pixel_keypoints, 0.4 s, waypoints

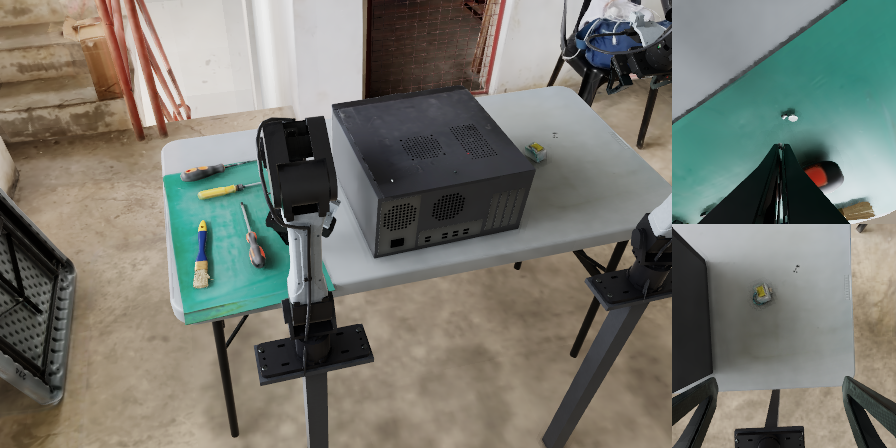R 609 -284 1175, -10 36 93, 98 -14 16, 98. L -97 31 1211, 0 74 68, -21 66 -72, 5. Camera 906, 0 -72 -69

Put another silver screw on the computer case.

R832237500 L459404451463480456462471453
